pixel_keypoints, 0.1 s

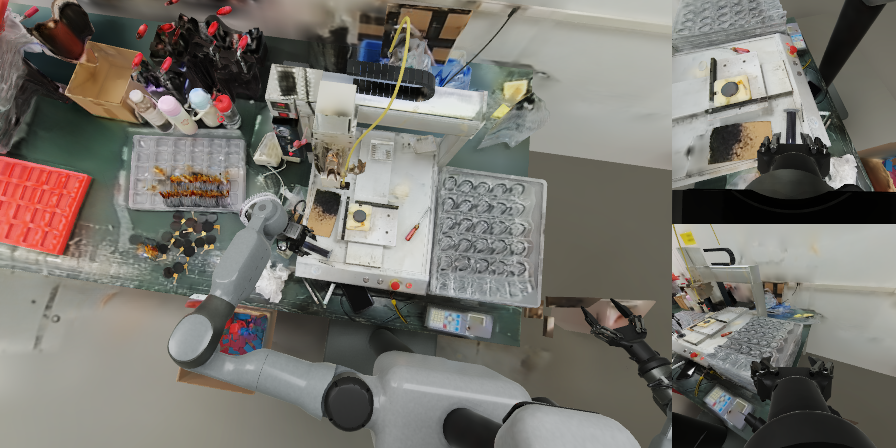R 732 224 957, -20 -67 72, 97 -22 7, 89. L -81 79 1171, 38 33 86, -38 91 -18, 49. Camera 1334, 0 -19 -98

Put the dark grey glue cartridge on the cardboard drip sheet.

L461521511475548511482525509
